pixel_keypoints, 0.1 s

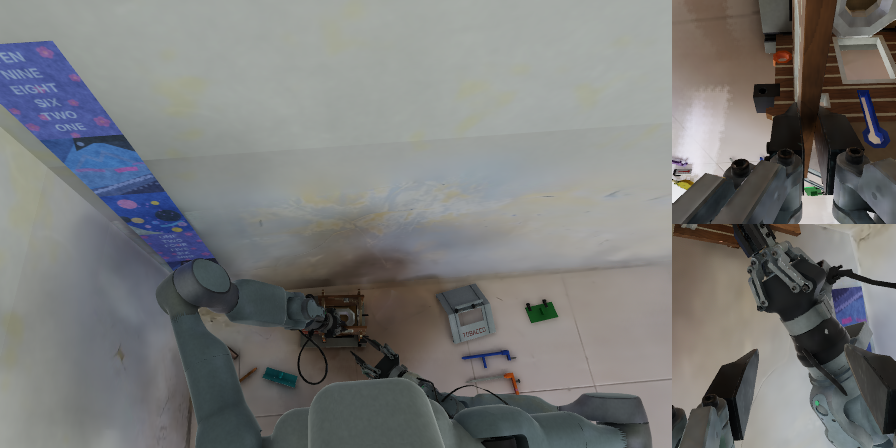R 66 346 1222, -69 -41 60, -70 58 -42, 55. L 32 338 1400, 50 35 79, -2 -91 41, 8. Camera 1572, -1 -41 -91

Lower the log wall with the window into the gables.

R556721500533666502513698499 L491646503510651502510660504
